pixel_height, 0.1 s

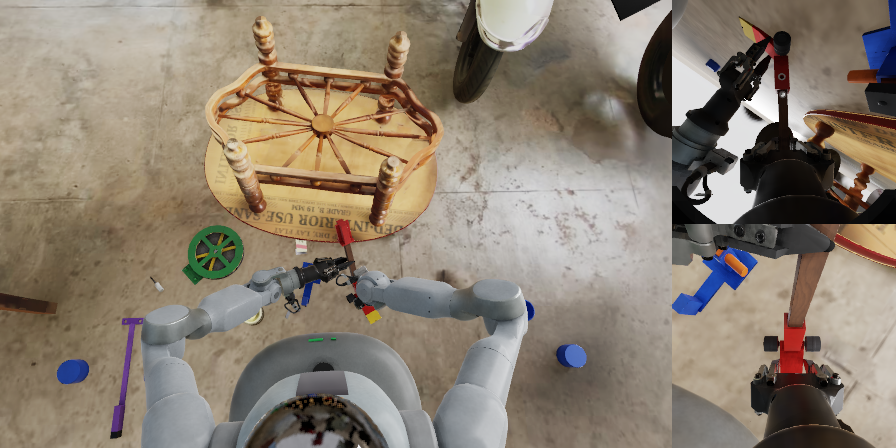R 134 1410 176, 0 100 0, 86 0 51, 44. L 75 1276 291, 91 20 36, -41 56 72, 18. Camera 1426, 2 95 31, 100 -2 0

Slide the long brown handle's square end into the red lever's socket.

R365301017500500500489 L350262146499500500484
